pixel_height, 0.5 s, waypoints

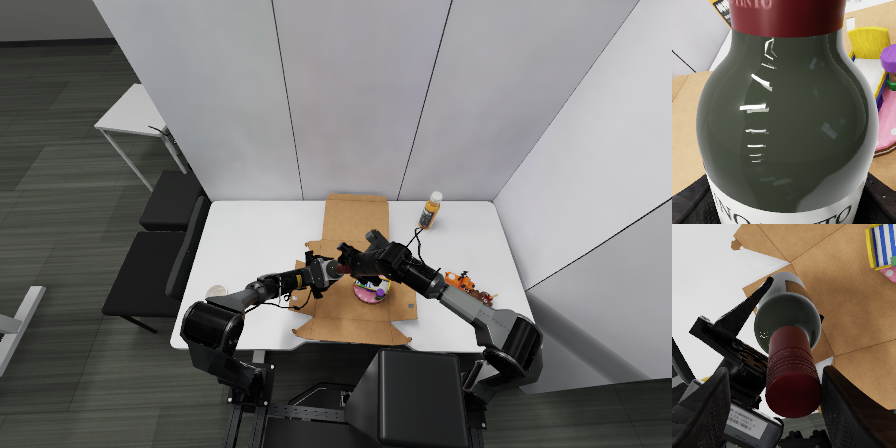R 21 749 350, -43 83 34, 68 55 -49, 49. L -25 874 395, 74 51 44, 21 46 -86, 60. Camera 1022, -1 84 55, 100 1 0

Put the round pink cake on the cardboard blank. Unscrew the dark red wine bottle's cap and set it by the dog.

R349268265500501499501 L332270149500500500459
